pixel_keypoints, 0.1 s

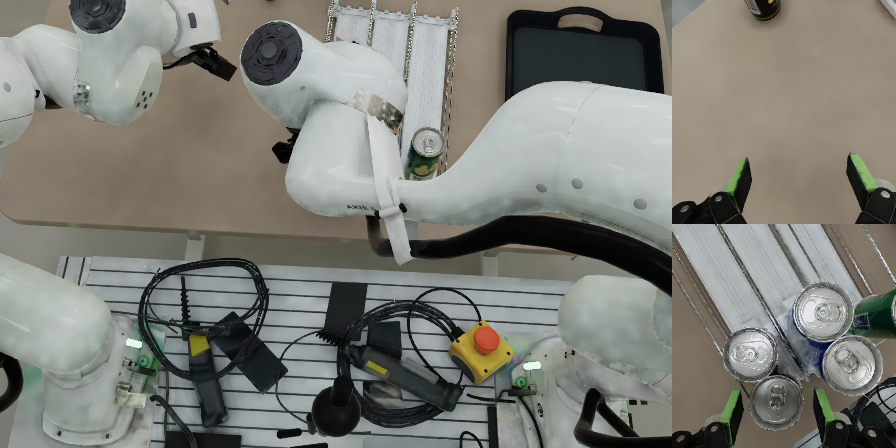R -5 -133 960, 18 12 98, 80 56 -22, 64. L -221 -289 1059, 16 -8 98, 82 57 -9, 83. Camera 980, 1 -36 -93

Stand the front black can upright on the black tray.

R479350525473359522517404522
